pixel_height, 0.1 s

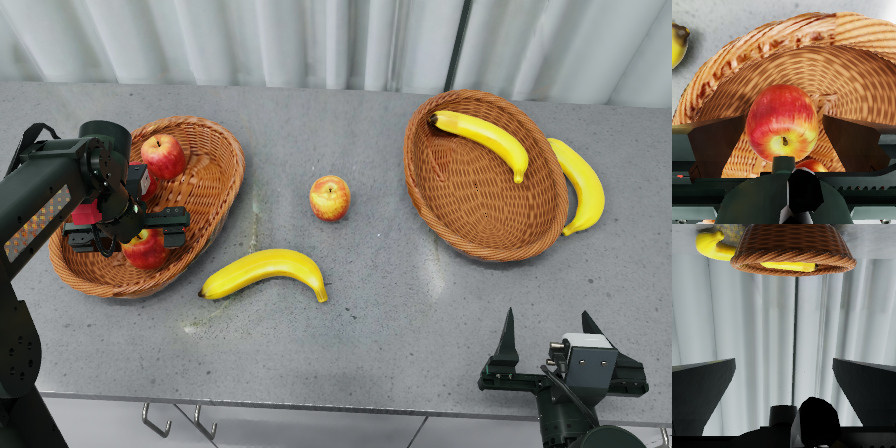R 249 573 239, 6 5 100, -100 2 6, 84. L -290 691 410, 0 99 17, -100 1 -7, 80. Camera 737, 0 84 55, 100 0 0

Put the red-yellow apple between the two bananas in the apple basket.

L144246048500499500502
